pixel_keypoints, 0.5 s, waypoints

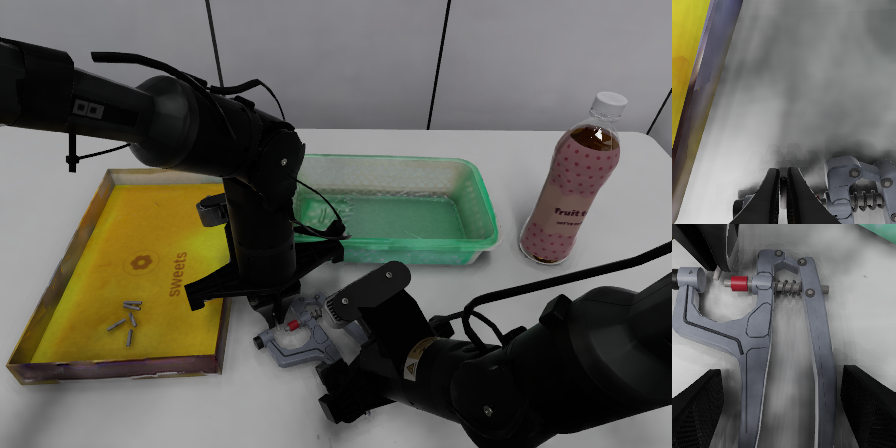R 19 138 479, -43 15 89, 79 -41 45, 67. L -71 99 513, -2 73 68, 91 -28 32, 3. Camera 445, 1 -73 -68

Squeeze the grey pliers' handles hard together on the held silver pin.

R592708446486716461557650463 L430422409454544439437548449
